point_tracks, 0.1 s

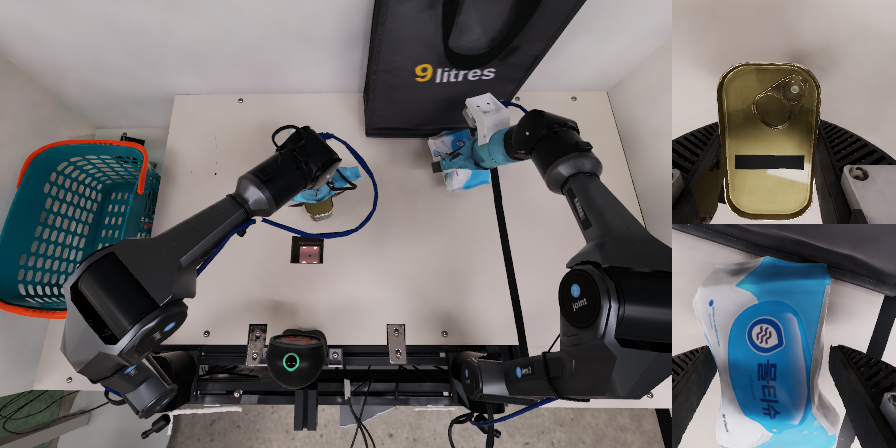R 266 -138 686, -11 -7 99, 95 -29 8, 85. L -40 -58 656, -3 11 99, 96 -26 6, 53. Camera 827, -1 -29 -96
0: (493.3, 151.0, 0.567)
1: (437.4, 166.5, 0.682)
2: (482.4, 153.4, 0.690)
10: (314.2, 181.7, 0.536)
11: (333.6, 191.4, 0.658)
12: (299.4, 200.5, 0.654)

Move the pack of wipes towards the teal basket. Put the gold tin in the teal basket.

0: (477.8, 154.4, 0.567)
1: (426.8, 168.7, 0.682)
2: (467.4, 156.9, 0.690)
10: (290.3, 181.4, 0.534)
11: (310.7, 191.2, 0.655)
12: (281.9, 200.7, 0.650)
